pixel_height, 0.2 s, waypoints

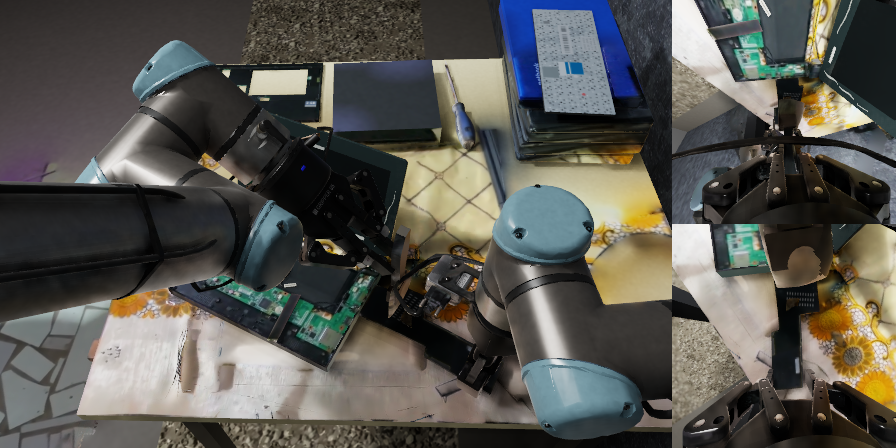R 151 695 276, 0 100 0, 59 0 81, 54. L 27 548 349, 71 61 -34, 50 -9 86, 19. Camera 716, -5 81 59, 100 6 0

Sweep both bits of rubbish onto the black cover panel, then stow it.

R485365022500500500460 L387256170500500500481
